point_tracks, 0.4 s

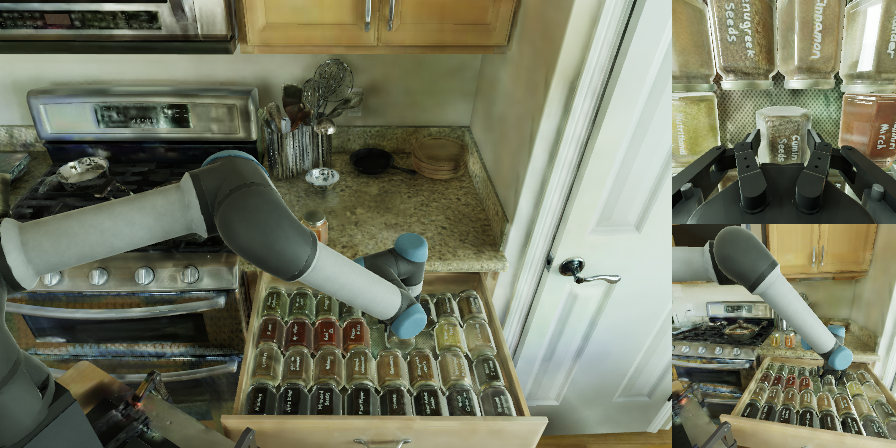R 171 278 1292, -1 79 61, -100 -1 1, 58. Camera 917, 0 -79 -61
0: (404.9, 297.2, 1.219)
1: (415.5, 329.2, 1.292)
2: (386.0, 328.8, 1.293)

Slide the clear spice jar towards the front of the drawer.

0: (406.1, 298.0, 1.213)
1: (416.9, 330.1, 1.286)
2: (387.2, 329.7, 1.286)
